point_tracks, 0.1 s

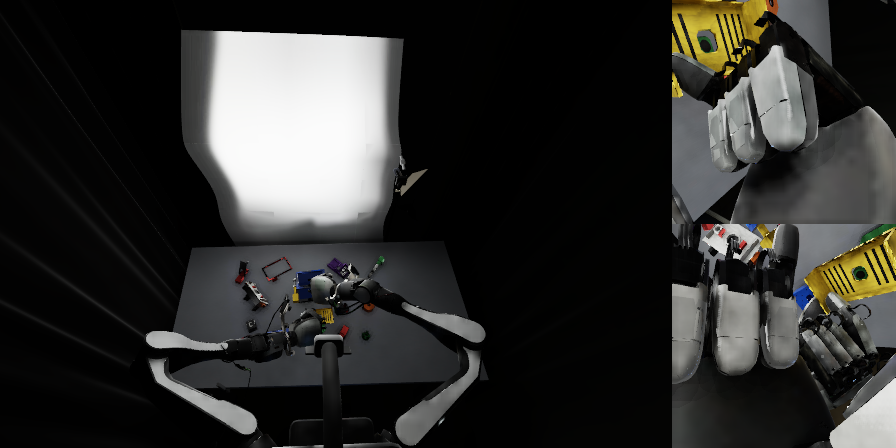R -7 238 1099, 17 41 89, 98 5 -21, 89, tips 25 135 75, 30 18 84, 25 75 10, 40 75 -2, 55 74 -17. L -108 353 1107, -1 38 93, 99 -10 5, 2, tips 35 -86 65, 34 -56 67, 16 -73 11, 30 -72 -4, 44 -72 -18. Camera 1192, 3 -62 -79
0: (327.6, 281.4, 0.991)
1: (319.4, 288.1, 1.110)
2: (348.8, 290.9, 1.088)
3: (0.025, 0.135, 0.075)
4: (0.030, 0.018, 0.084)
5: (0.025, 0.075, 0.010)
6: (0.040, 0.075, -0.002)
7: (0.055, 0.074, -0.017)
10: (303.6, 317.5, 0.996)
11: (309.4, 320.2, 1.107)
12: (303.3, 320.8, 1.106)
13: (0.035, -0.086, 0.065)
14: (0.034, -0.056, 0.067)
15: (0.016, -0.073, 0.011)
16: (0.030, -0.072, -0.004)
17: (0.044, -0.072, -0.018)

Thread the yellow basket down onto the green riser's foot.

0: (327.7, 281.4, 0.992)
1: (318.8, 288.0, 1.111)
2: (349.6, 290.9, 1.087)
3: (0.025, 0.134, 0.075)
10: (303.4, 318.3, 1.000)
11: (308.4, 321.7, 1.110)
12: (303.0, 322.3, 1.109)
13: (0.035, -0.087, 0.065)
